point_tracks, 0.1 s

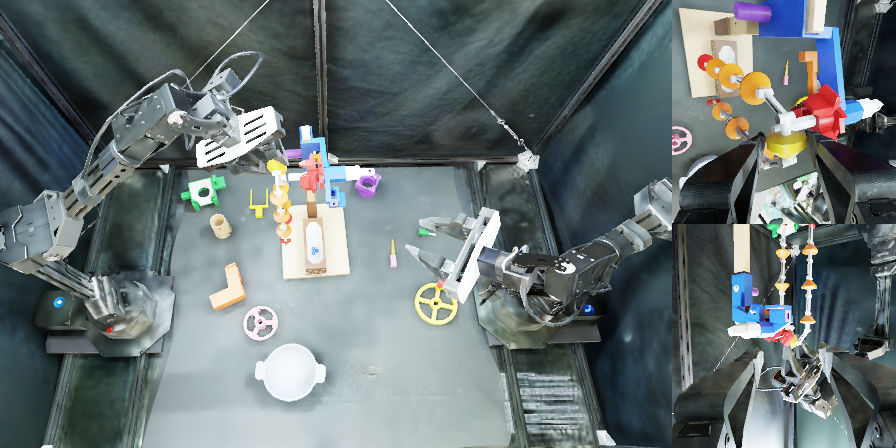R 139 21 707, -77 -24 59, -51 79 -34, 42. L -106 -103 734, 46 19 87, 86 -33 -39, 30. Camera 1043, 2 -43 -90
0: (490.1, 257.5, 0.636)
1: (427.3, 222.1, 0.717)
2: (411.0, 251.8, 0.696)
10: (227.5, 139.5, 0.630)
11: (286.6, 159.2, 0.724)
12: (263.3, 170.2, 0.743)

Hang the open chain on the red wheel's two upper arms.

0: (490.2, 257.4, 0.636)
1: (427.5, 221.9, 0.717)
2: (410.9, 252.0, 0.696)
10: (233.3, 139.0, 0.629)
11: (289.0, 159.9, 0.726)
12: (270.7, 168.4, 0.741)
